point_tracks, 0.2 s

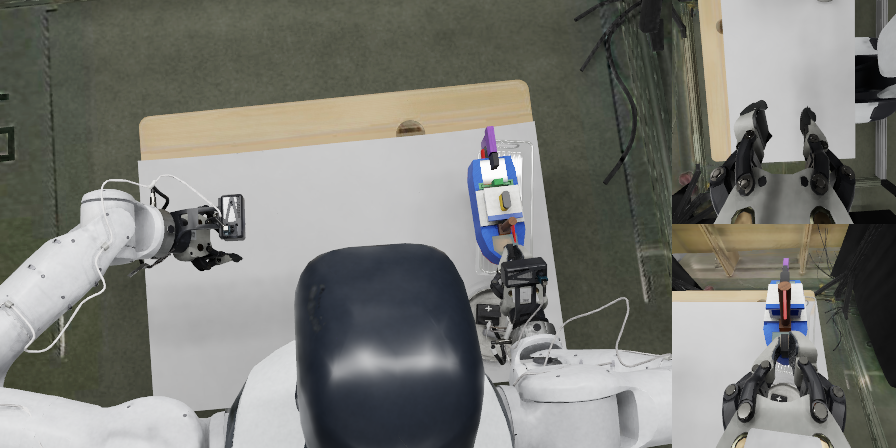R 301 48 1443, -12 -85 51, 99 -13 2, 11. L -171 29 1391, 65 9 75, 7 98 -18, 42. Camera 1625, 0 -16 -99
0: (527.0, 314.7, 1.382)
1: (501.6, 252.7, 1.443)
2: (519.1, 250.4, 1.443)
10: (176.0, 235.8, 1.301)
11: (234.2, 260.0, 1.386)
12: (232.5, 223.6, 1.397)

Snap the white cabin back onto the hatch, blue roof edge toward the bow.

0: (527.1, 314.9, 1.383)
1: (509.2, 251.4, 1.443)
2: (520.8, 250.7, 1.443)
10: (176.0, 235.7, 1.301)
11: (234.2, 260.1, 1.386)
12: (232.5, 223.5, 1.397)
